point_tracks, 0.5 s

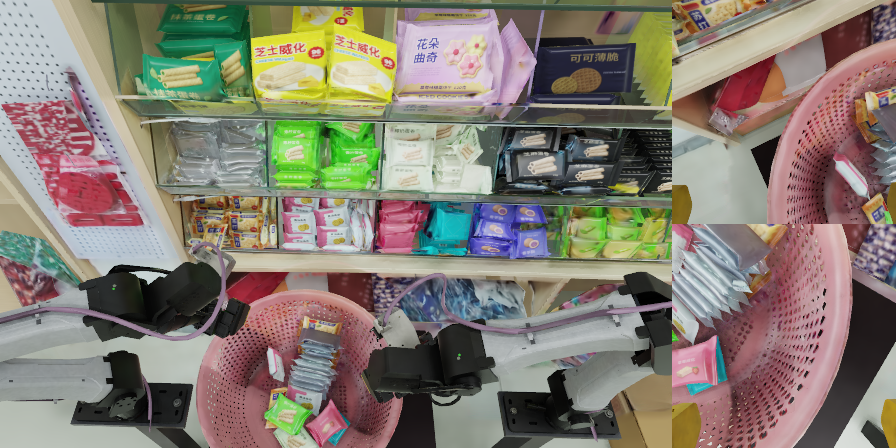R 103 248 869, -28 17 95, 85 -41 32, 80. L -214 135 891, 28 -1 96, 89 37 -26, 88. Camera 954, 0 -59 -81
0: (424.2, 371.3, 0.756)
1: (370.6, 378.0, 0.853)
2: (416.6, 349.8, 0.885)
10: (180.1, 309.4, 0.776)
11: (243.5, 310.1, 0.877)
12: (194.3, 286.1, 0.905)

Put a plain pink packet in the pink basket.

0: (476.9, 318.4, 0.767)
1: (417.6, 315.5, 0.872)
2: (465.4, 295.4, 0.895)
10: (179.9, 309.5, 0.776)
11: (243.3, 310.2, 0.877)
12: (194.2, 286.2, 0.905)
